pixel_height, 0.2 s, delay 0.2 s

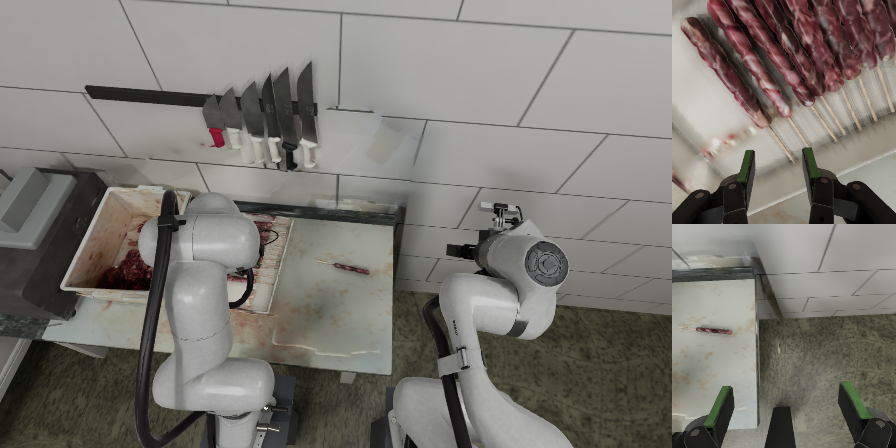R 353 799 413, 5 86 51, 100 0 -9, 91. L -291 1258 570, 3 100 -3, 62 1 79, 47. Camera 1356, 1 85 52, 100 -2 0

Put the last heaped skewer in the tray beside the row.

R472251557500500500501 L268267096502547500499
